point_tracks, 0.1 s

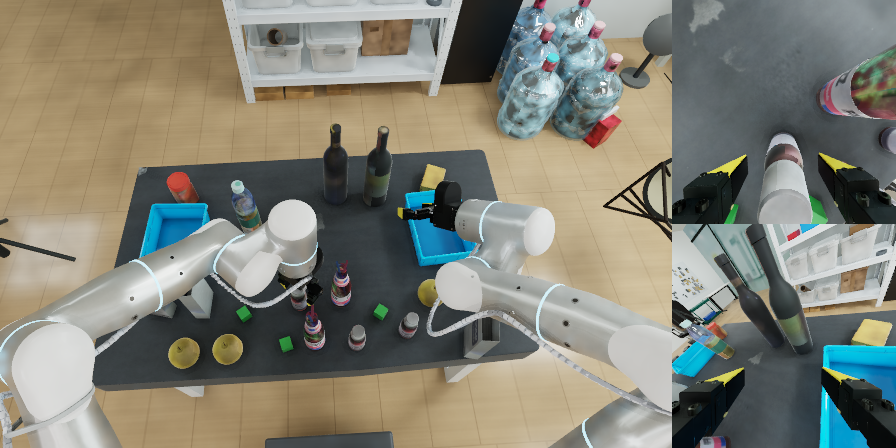R 207 -38 1175, -58 -20 79, 81 -16 56, 85. L -102 188 1190, 0 49 87, 80 52 -30, 73. Camera 1204, 0 -50 -87
0: (447.4, 218.3, 1.081)
1: (398.5, 212.8, 1.146)
2: (426.2, 207.3, 1.205)
10: (295.0, 275.5, 1.085)
11: (312.0, 302.6, 1.176)
12: (285.7, 283.1, 1.204)

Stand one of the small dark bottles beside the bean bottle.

10: (295.3, 280.4, 1.106)
11: (311.4, 306.8, 1.195)
12: (286.1, 288.0, 1.223)
